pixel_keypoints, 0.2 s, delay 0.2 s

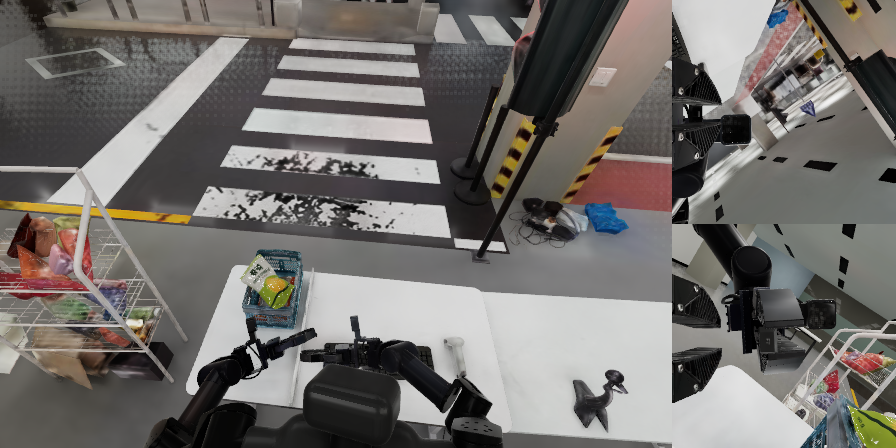R -109 456 1142, -100 6 5, 6 14 99, 18. L -86 380 1151, 93 -33 16, 12 -14 -98, 15. Camera 1332, 2 -69 -72

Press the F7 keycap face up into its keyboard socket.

R500692496465697482466691491 L447677498479659495479657482
